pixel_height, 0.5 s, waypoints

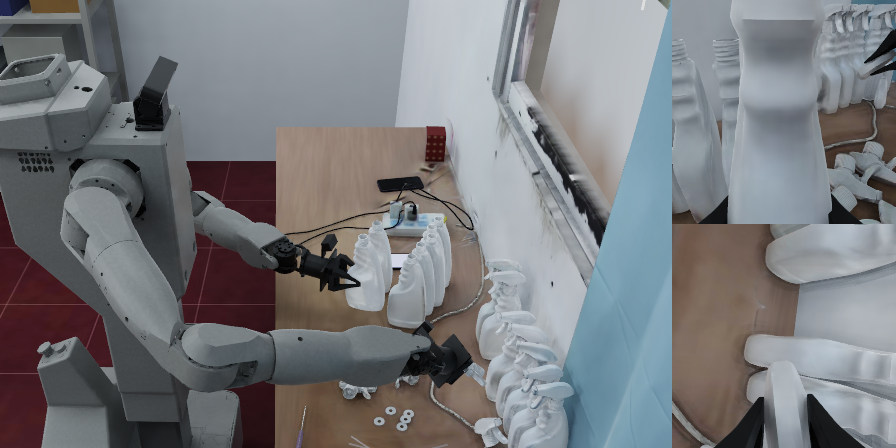R 289 1264 1293, 60 61 52, 64 -75 16, 25. L 61 1255 1588, 93 5 -37, -37 3 -93, 35. Base. Camera 1404, 0 56 83, 100 0 0

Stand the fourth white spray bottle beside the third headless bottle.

R469381092491494484493 L363269138499491503495 B500500500
